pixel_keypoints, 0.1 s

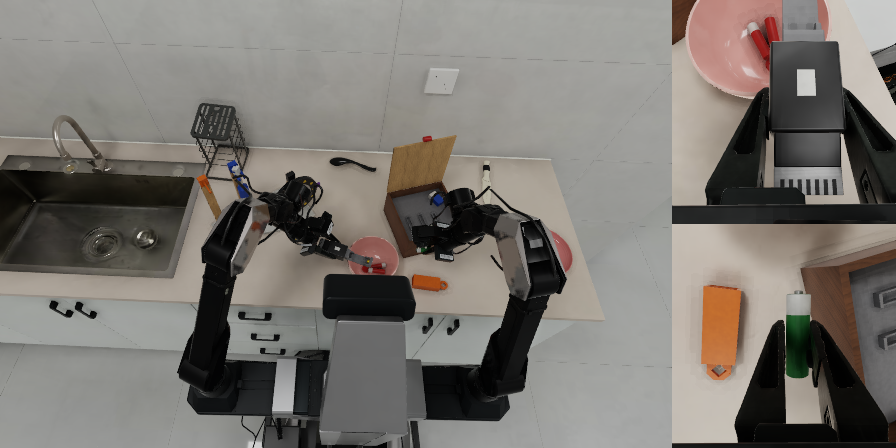R 252 69 1056, -40 34 85, 1 -93 37, 13. L -8 69 1034, 78 50 38, -34 84 -42, 37. Camera 1051, 2 -53 -85

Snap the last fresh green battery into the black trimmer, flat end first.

R614518487585541491584530486 L461505500496543508499533493
